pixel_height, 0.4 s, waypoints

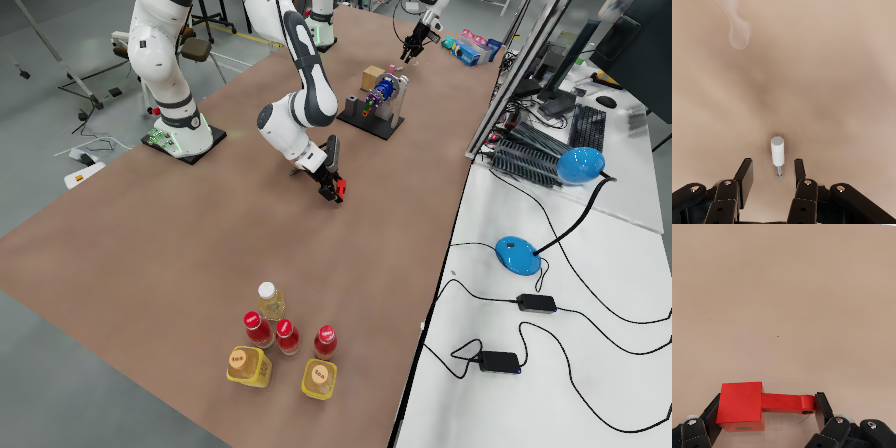R 59 722 627, 61 79 -1, -7 3 -100, 77. L 416 711 1574, -38 91 -18, 42 0 -91, 39. Camera 767, 5 83 56, 100 -6 0

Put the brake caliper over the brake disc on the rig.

R339182068509541513479 L405059057500500500499
